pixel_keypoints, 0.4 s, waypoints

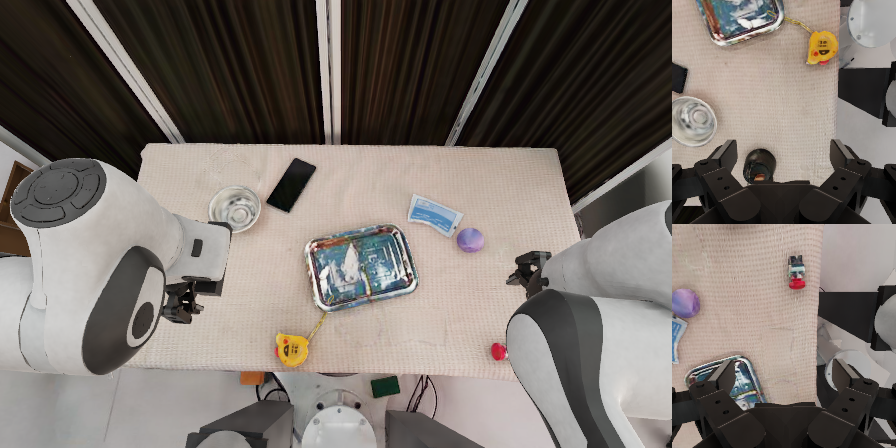R 292 139 580, -1 40 92, -6 91 -40, 85. L -219 91 588, -1 36 93, -6 93 -36, 85. Camera 897, 0 -37 -93

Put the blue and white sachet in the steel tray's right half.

R715582536665566528687659531 L301565493
